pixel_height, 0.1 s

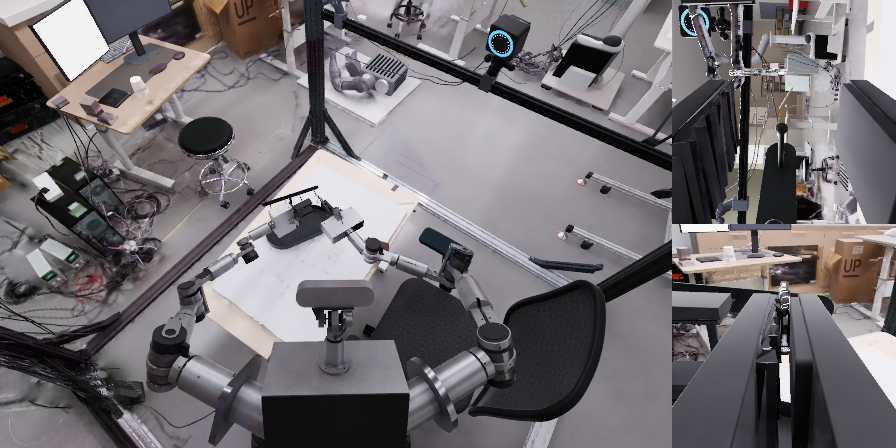R -27 1135 808, -57 8 82, 82 0 57, 4. L -95 1168 825, 82 0 57, 3 100 -4, 40. Camera 1348, 1 84 53, 100 -1 0

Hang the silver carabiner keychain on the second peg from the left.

R325205213500500500496 L309206181500500500499
